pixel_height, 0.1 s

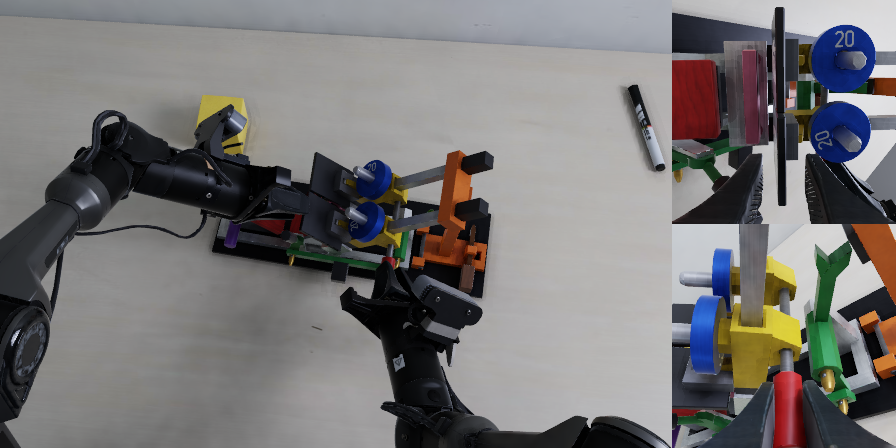R 67 847 307, -13 38 92, 78 61 -14, 15. L -55 802 381, 78 63 5, 63 -77 -12, 24. Camera 951, 0 91 41, 100 0 0

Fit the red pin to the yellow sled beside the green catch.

R391274104498500495485 L291205149500500500501
